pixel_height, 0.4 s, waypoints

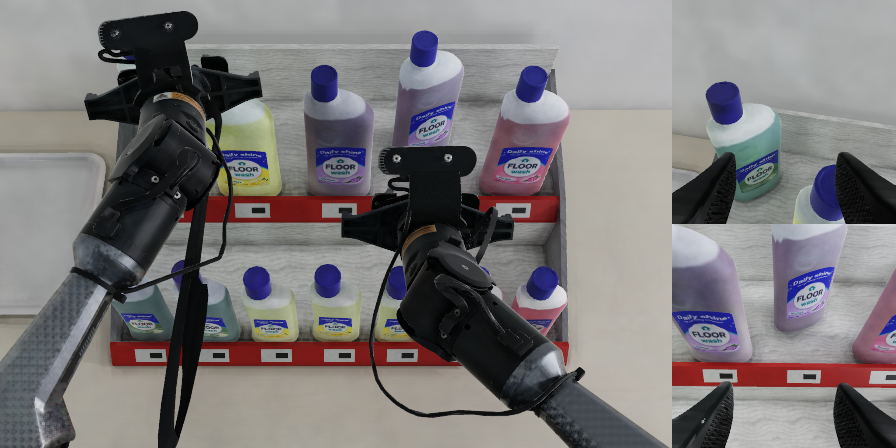R 89 691 406, 2 63 78, 100 0 -2, 55. L -165 614 516, -15 51 85, 99 1 17, 55. Camera 967, 0 88 48, 100 0 0

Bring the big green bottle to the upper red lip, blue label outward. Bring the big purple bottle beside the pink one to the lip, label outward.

R434051335528475503501 L127045332491496497501
